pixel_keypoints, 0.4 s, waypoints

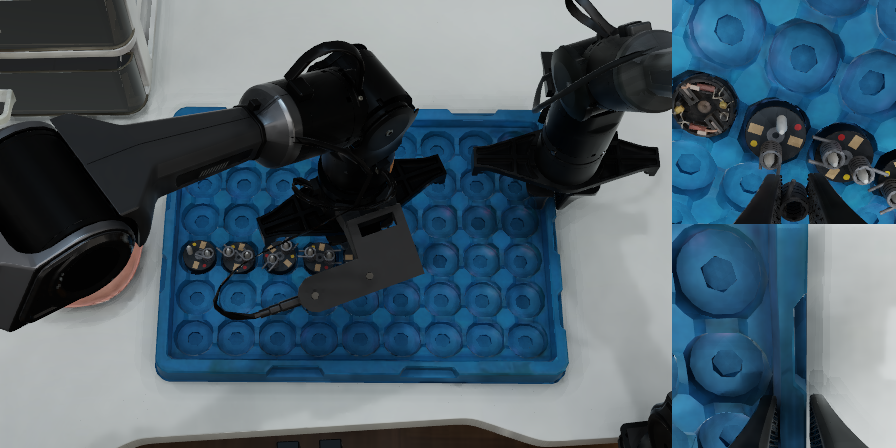R 203 -30 1041, 0 40 92, 100 1 0, 12. L 14 8 987, 0 39 92, -93 33 -14, 10. Camera 970, 0 -40 -91

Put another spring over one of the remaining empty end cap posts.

R737365500702453500723453500 L530445497515537497540524496
